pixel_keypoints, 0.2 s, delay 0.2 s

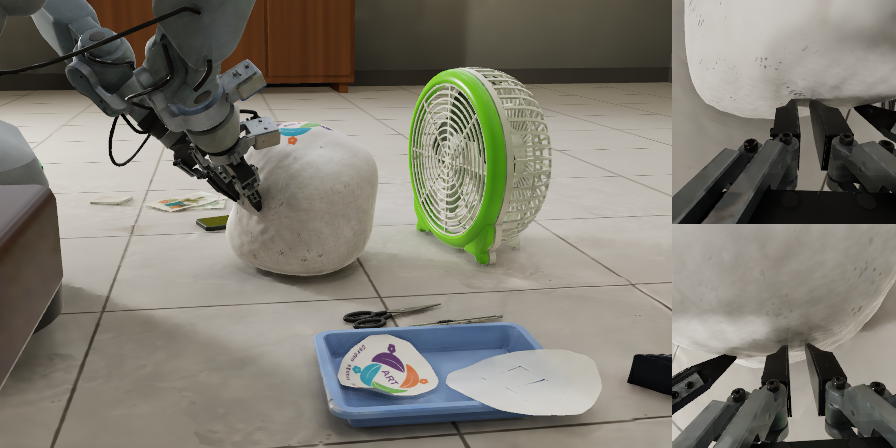R -127 -32 1255, 24 59 77, 53 59 -62, 14. L -167 -47 1308, 67 72 18, 51 -27 -82, 11. Camera 424, 0 -97 -26

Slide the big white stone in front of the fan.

R396395501418457502429478500 L350377501406450500397461503
